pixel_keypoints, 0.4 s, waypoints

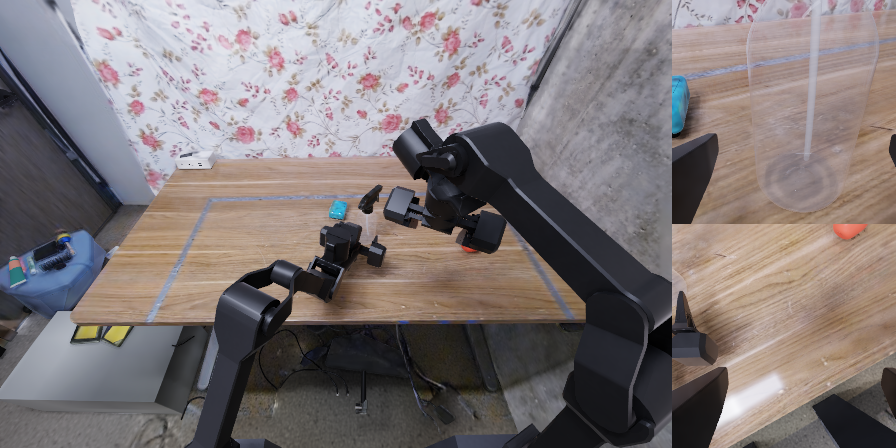R 194 15 517, 24 35 91, 87 32 -36, 76. L 74 29 787, 45 -46 76, 89 31 -34, 85. Camera 644, -2 -69 -72

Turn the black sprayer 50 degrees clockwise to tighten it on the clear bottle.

R606473500577500498623523502 L506550478542525479506506483
